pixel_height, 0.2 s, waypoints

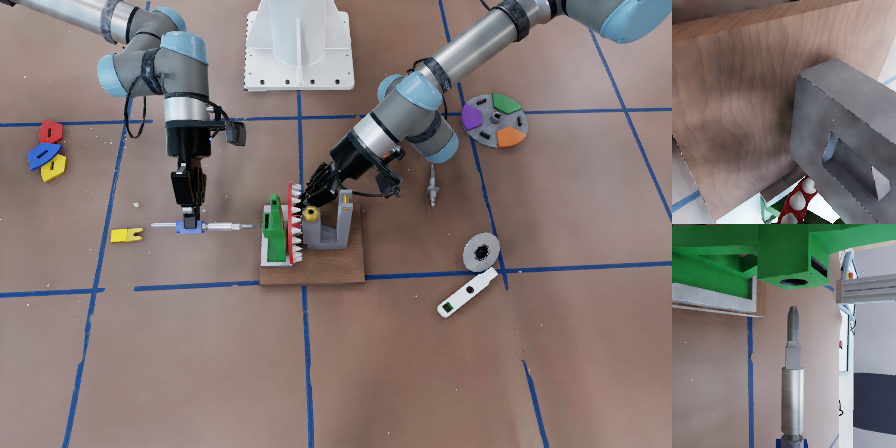R -228 704 336, 4 50 -86, 2 -86 -50, 23. L -37 739 389, -69 57 -45, 4 -59 -81, 17. Camera 804, 4 90 43, 100 -4 0

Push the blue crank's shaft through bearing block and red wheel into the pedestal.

R192221100500500500478 L302208062500500500483
